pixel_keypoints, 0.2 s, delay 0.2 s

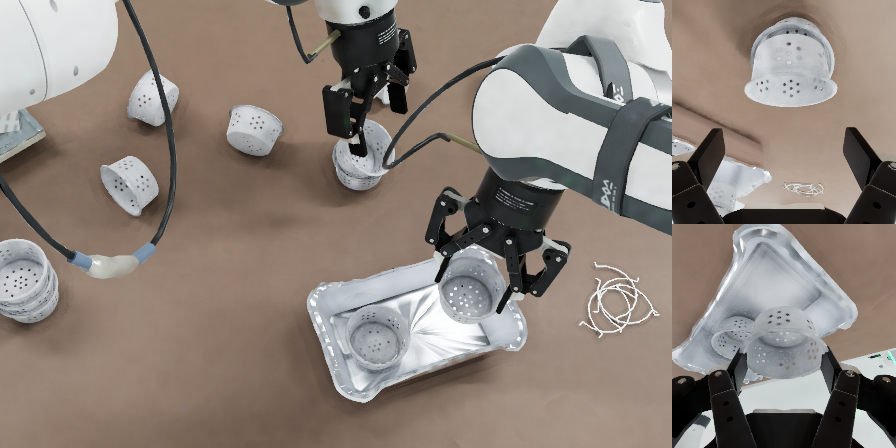R 145 71 839, -25 76 60, 87 45 -20, 68. L 53 -108 937, 18 73 66, 57 -63 53, 88. Camera 867, 7 -48 -88

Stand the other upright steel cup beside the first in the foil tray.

R664481529603592520643620532 L523221507561318504516389507
